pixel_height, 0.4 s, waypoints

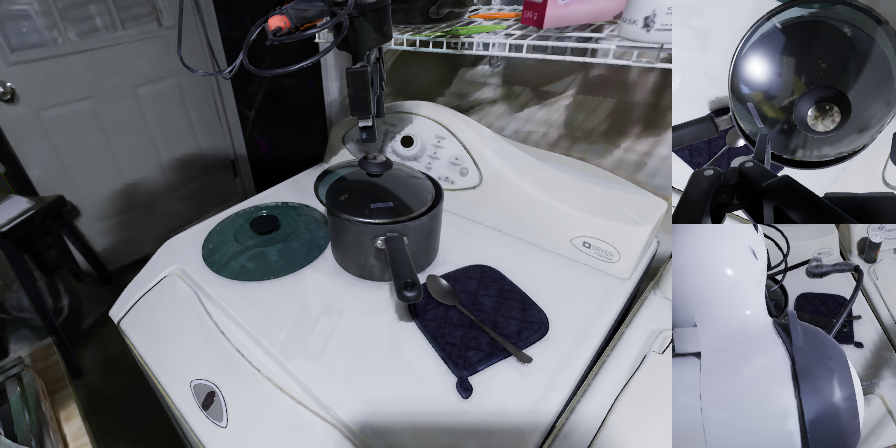R 37 220 553, 8 100 -2, 22 0 98, 87. Camera 439, -5 56 82, 100 8 0

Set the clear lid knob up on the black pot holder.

R375167158500500500501
